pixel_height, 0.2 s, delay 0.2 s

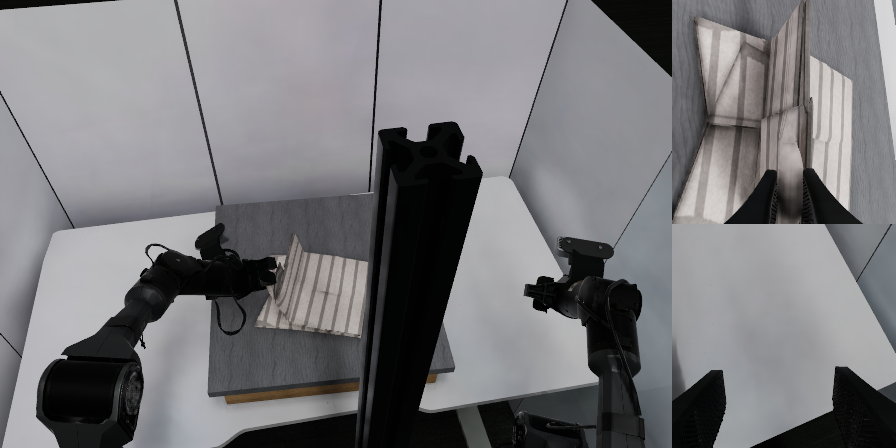R 378 784 525, 10 81 58, 98 3 -21, 57. L -129 839 598, 58 68 45, 77 -64 -3, 12. Camera 1049, 0 75 66, 100 0 0

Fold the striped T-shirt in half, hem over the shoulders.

R560296264500500500502 L261286191498498499488
